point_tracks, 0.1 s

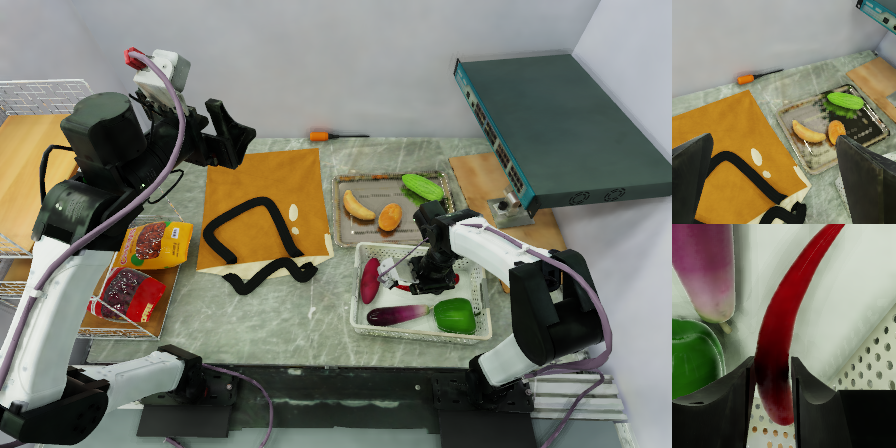R 229 148 907, -14 59 79, -22 -80 56, 23. L -177 -156 612, 43 -68 59, 90 27 -34, 88. Camera 888, -2 -55 -84
0: (452.3, 260.3, 0.812)
1: (436.5, 295.0, 0.895)
2: (429.9, 278.8, 0.919)
10: (172.8, 171.0, 0.541)
11: (252.4, 132.0, 0.593)
12: (198.0, 119.4, 0.630)

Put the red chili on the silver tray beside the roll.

0: (454.5, 255.0, 0.796)
1: (435.3, 285.2, 0.887)
2: (432.2, 277.5, 0.898)
10: (172.7, 170.9, 0.541)
11: (252.4, 132.0, 0.593)
12: (198.0, 119.3, 0.630)
